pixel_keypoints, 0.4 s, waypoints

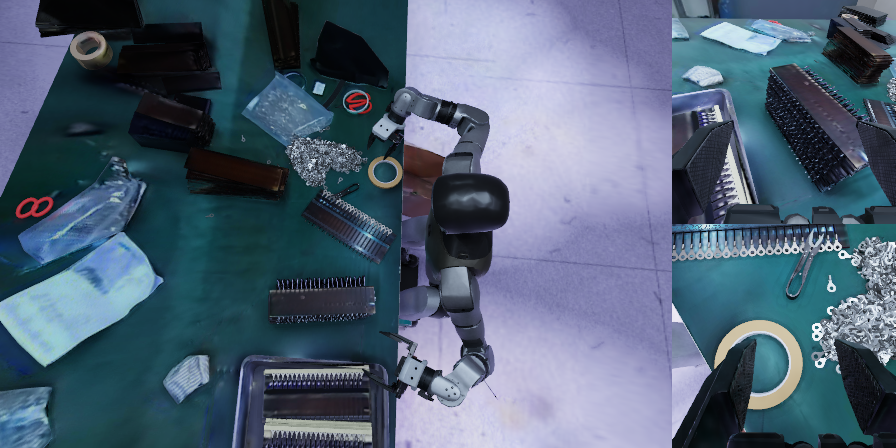R 121 -208 1219, -41 72 56, -79 -59 18, 51. L 86 279 922, -86 -34 39, 44 -88 20, 82. Camera 1208, -1 -30 -95

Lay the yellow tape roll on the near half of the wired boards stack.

R544358545545414554528408547
